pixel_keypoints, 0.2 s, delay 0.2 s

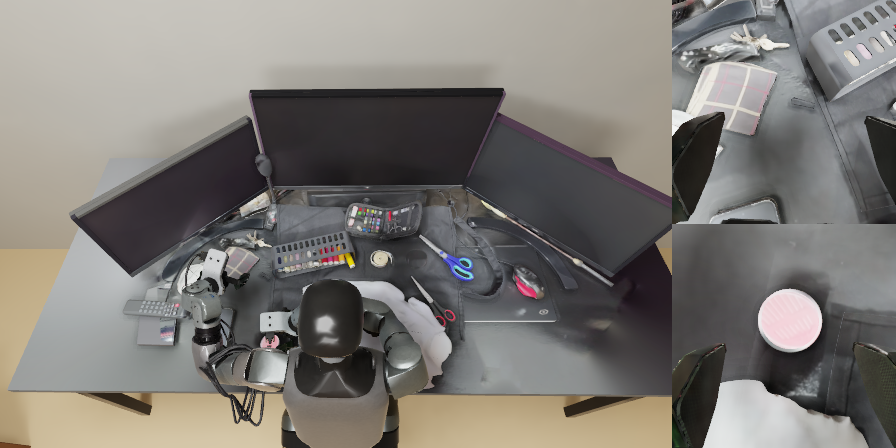R -158 306 1071, -55 51 66, -9 -82 56, 69. L -280 128 1070, 30 -25 92, 94 26 -23, 82. Camera 1130, -1 -55 -83

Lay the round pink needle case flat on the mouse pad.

R460649521439693523439651517
